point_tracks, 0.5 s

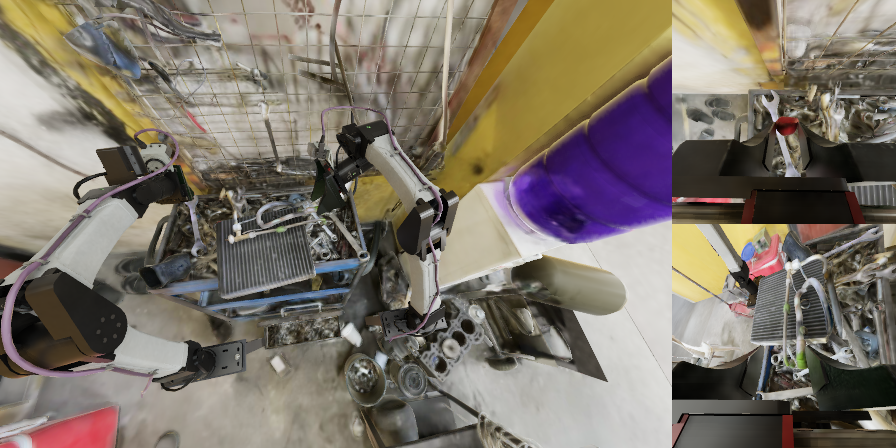R -54 -59 589, -85 52 6, -32 -59 74, 66. L -472 -98 652, -16 -35 92, 99 -9 14, 35. Camera 731, 8 -42 -90
0: (353.2, 180.1, 0.582)
1: (320.7, 211.4, 0.557)
2: (313.1, 195.5, 0.621)
10: (160.4, 202.2, 0.541)
11: (193.5, 191.8, 0.656)
12: (174.2, 193.1, 0.648)

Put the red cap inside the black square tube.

0: (353.7, 180.6, 0.581)
1: (321.2, 212.1, 0.554)
2: (313.5, 196.3, 0.620)
10: (102.7, 228.5, 0.425)
11: (156.3, 216.1, 0.541)
12: (148.3, 215.3, 0.540)
